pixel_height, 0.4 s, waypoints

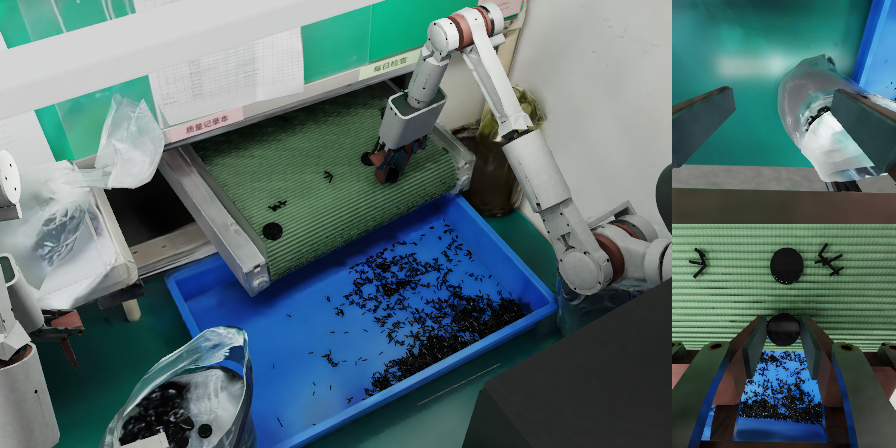R 91 813 843, -15 96 23, 83 0 55, 31. L -347 721 398, 1 100 1, 86 -2 51, 78. Camera 1014, 0 75 66, 100 0 0

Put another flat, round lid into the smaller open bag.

R392165213500499501491 L037380293500500500500
